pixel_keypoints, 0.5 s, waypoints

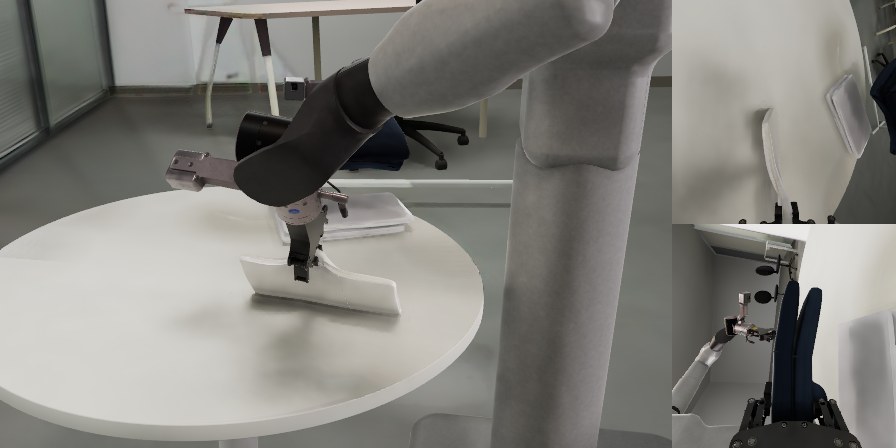R -5 -173 1429, -30 50 -81, -5 84 53, 41. L -31 38 1045, 9 45 89, 28 -87 42, 9. Camera 545, 0 -92 -38

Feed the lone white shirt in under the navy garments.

R516318500498349508498363492 L526442515522465520520486528
